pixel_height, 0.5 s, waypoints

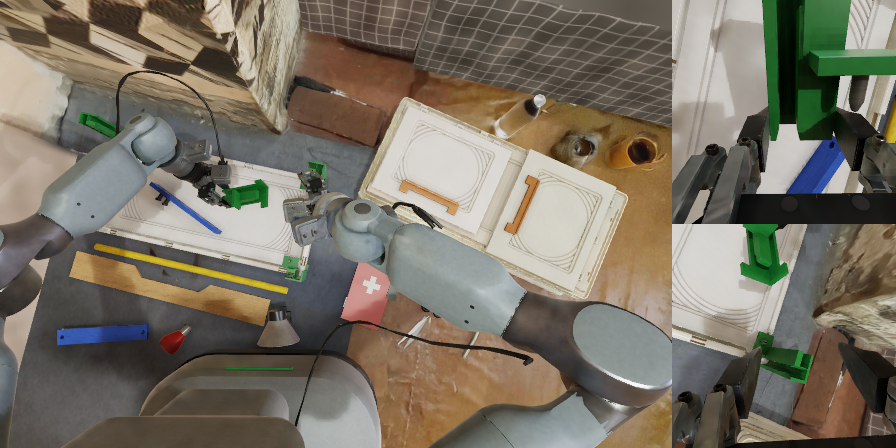R -90 845 156, -41 82 40, -16 -50 85, 63. L -316 1026 162, 28 92 -27, 6 -30 -95, 45. Camera 1137, -2 100 9, 100 2 0

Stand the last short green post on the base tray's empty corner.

R297201291517487494501 L247209127486496485455
